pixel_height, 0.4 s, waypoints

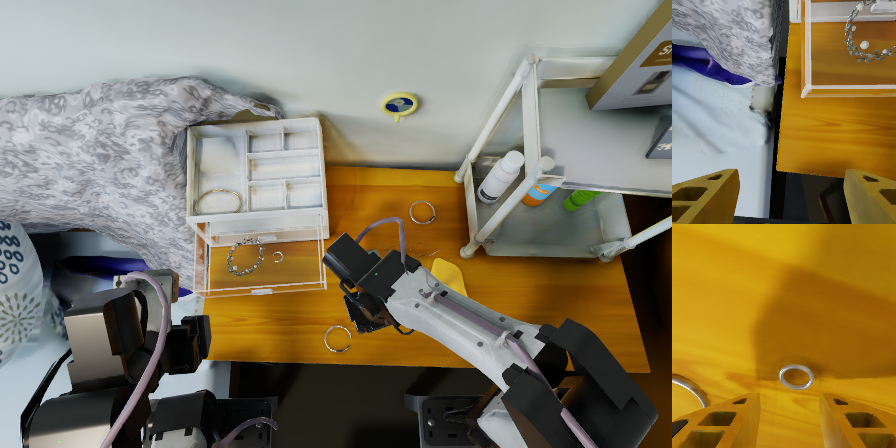R 68 778 112, 1 100 -1, 95 -1 31, 30. L -234 633 73, -4 88 47, 100 1 8, 53. Camera 807, 0 94 34, 100 0 0

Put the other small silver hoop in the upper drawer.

R377313015501505501499 L175326175500500500501
